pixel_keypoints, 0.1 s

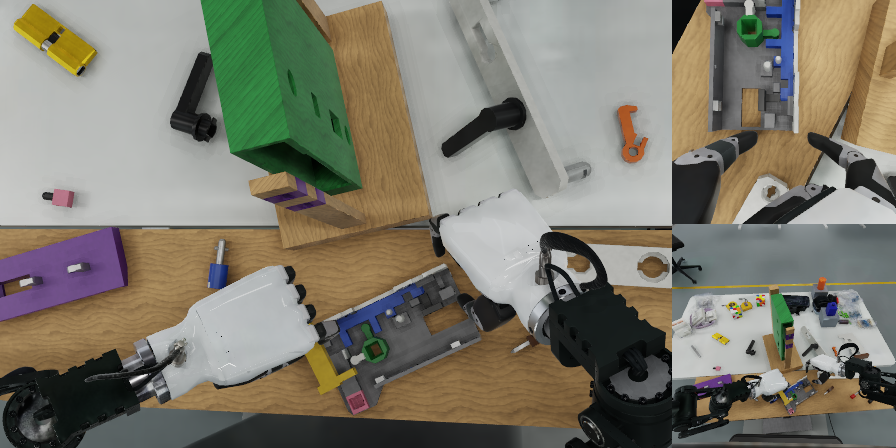R 109 47 799, -19 26 95, -43 -89 16, 40, tips -3 105 205, -4 166 212, -13 120 143, -34 125 144, -52 130 146. L -24 118 806, 46 20 86, 80 -50 -32, 18, tips 11 116 205, 12 155 209, 20 119 144, 41 125 145, 59 131 146. Camera 859, -21 -8 -97

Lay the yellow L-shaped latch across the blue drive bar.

R657536518627627514596533516t500500500i500500500 L418676501494686505477699498t500499500i500500500m500500500
